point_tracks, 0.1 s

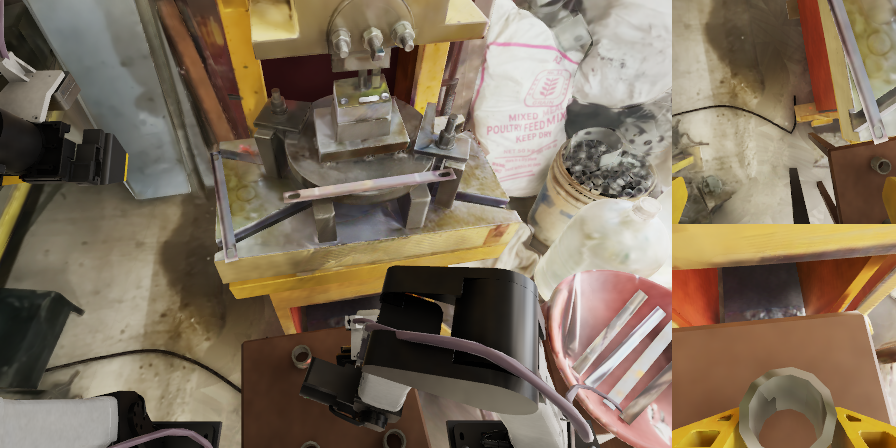R 61 239 734, 8 -10 99, 99 -9 -9, 37. L -327 -66 486, 4 16 99, 100 0 -4, 94. Camera 1347, -2 -58 -81
0: (368.1, 382.1, 0.615)
1: (353.0, 351.1, 0.737)
2: (383.0, 349.4, 0.732)
10: (-14.5, 133.6, 0.368)
11: (119.3, 170.6, 0.483)
12: (31.4, 171.4, 0.488)

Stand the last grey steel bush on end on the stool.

0: (373.1, 389.5, 0.623)
1: (370.9, 340.2, 0.734)
2: (381.5, 341.0, 0.731)
10: (-14.7, 133.5, 0.367)
11: (119.3, 170.4, 0.483)
12: (31.1, 171.2, 0.488)
